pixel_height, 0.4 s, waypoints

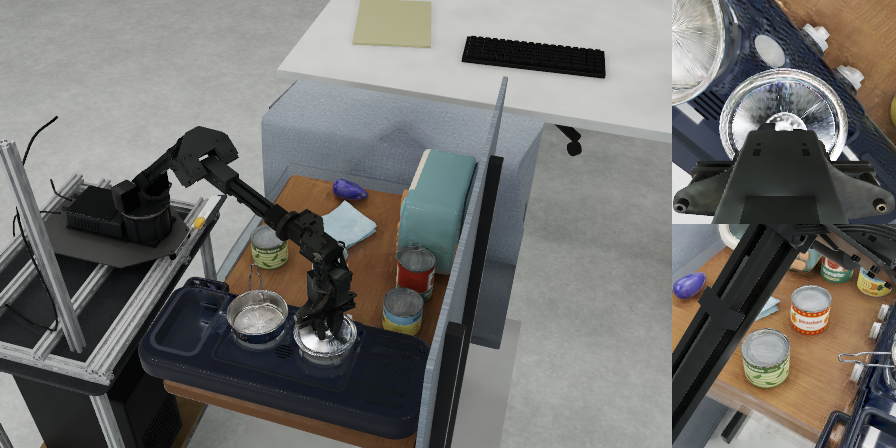R -17 877 759, -1 100 -1, 88 2 48, 13. Camera 956, 0 66 75, 100 0 0

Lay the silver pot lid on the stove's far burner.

R324336066499501498487
